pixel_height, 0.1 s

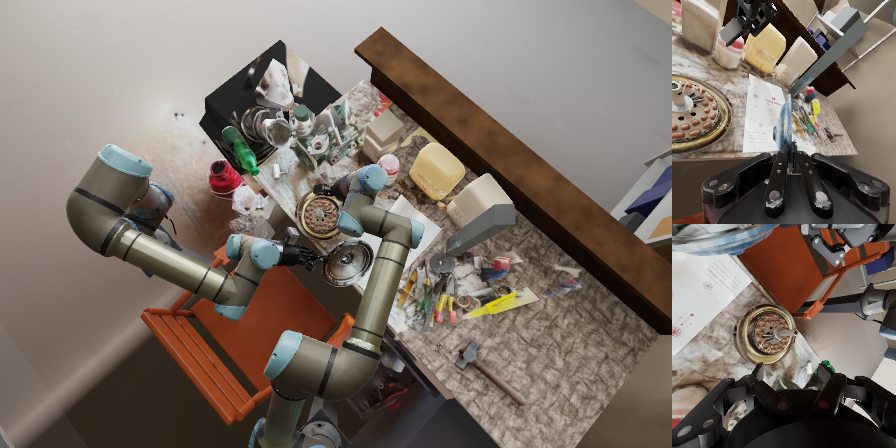R -22 1160 418, -42 89 17, -91 -42 0, 88. L -35 1189 201, 82 57 -2, 41 -62 -67, 7. Camera 1381, 0 96 26, 100 0 0

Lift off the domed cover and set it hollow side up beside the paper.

R327197213498496493500 L326260179488484489493
